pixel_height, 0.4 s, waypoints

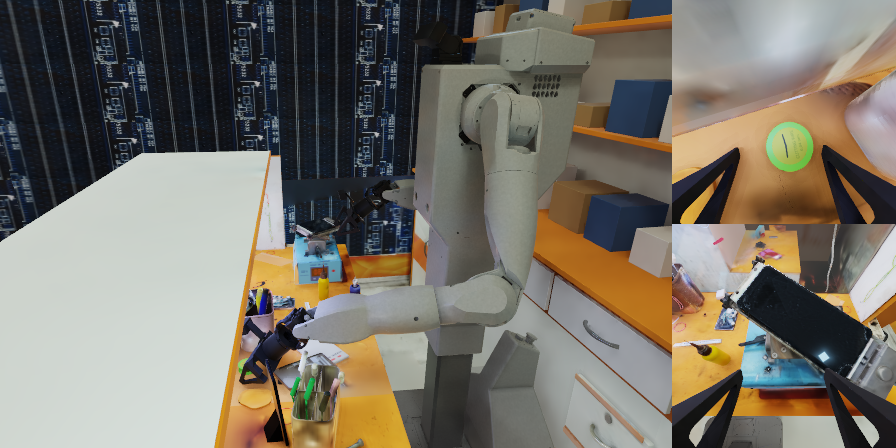R 9 561 1497, -78 62 -8, -10 0 99, 89. L -219 738 941, -66 73 16, 23 -1 97, 88. Camera 752, 0 34 94, 100 0 0

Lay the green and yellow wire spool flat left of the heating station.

R338228191 L246368018500499505501
